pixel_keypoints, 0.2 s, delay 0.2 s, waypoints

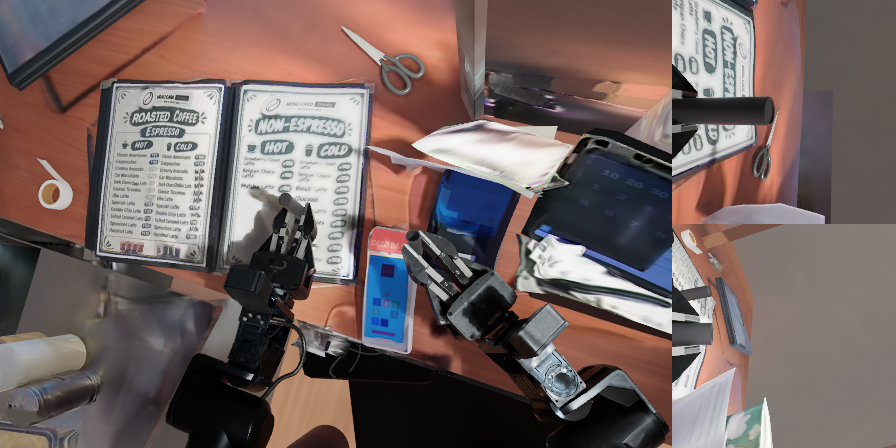R 101 30 700, -68 -72 17, 73 -65 19, 17. L -53 -15 841, 25 -90 35, 96 17 -24, 18. Camera 871, -23 -8 -97

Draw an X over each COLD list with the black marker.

R652646499576545502588528497 L427638506457525513445522507
